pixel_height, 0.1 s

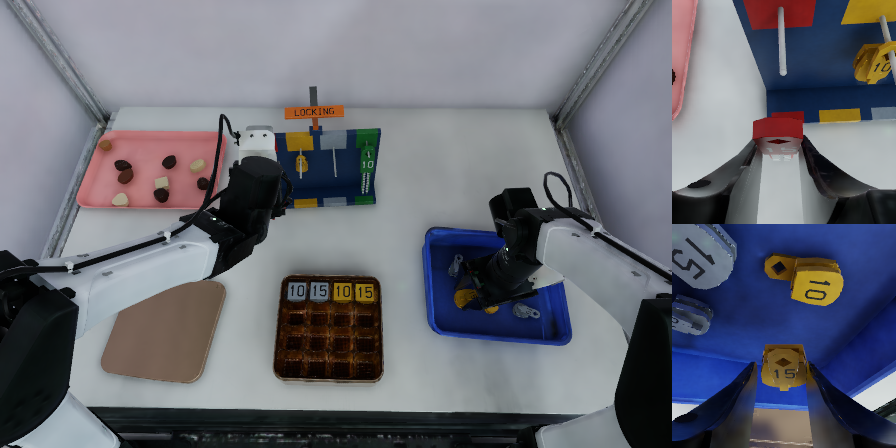R 240 689 239, 0 100 1, 26 1 -97, 31. L -135 610 423, -4 46 89, 100 3 3, 25. Camera 737, 0 87 49, 100 0 0

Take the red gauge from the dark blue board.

R468297048500500500469 L266188160520509506475
